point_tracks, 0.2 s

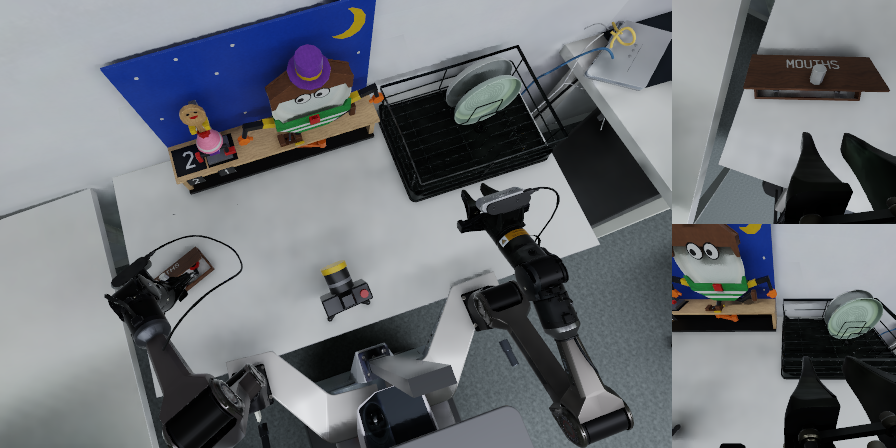R 287 -64 863, -28 -68 68, 95 -32 7, 35. L -370 166 943, -9 17 98, 75 -63 18, 36. Camera 1080, 0 -28 -96
0: (507.7, 233.1, 0.781)
1: (462.8, 197.1, 0.861)
2: (487.5, 188.8, 0.865)
10: (154.1, 297.4, 0.826)
11: (182.2, 289.4, 0.948)
12: (161.9, 305.8, 0.938)

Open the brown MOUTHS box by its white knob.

0: (507.8, 233.0, 0.781)
1: (462.8, 197.1, 0.861)
2: (487.5, 188.8, 0.865)
10: (168.5, 309.6, 0.851)
11: (189.0, 293.6, 0.974)
12: (169.2, 309.7, 0.964)
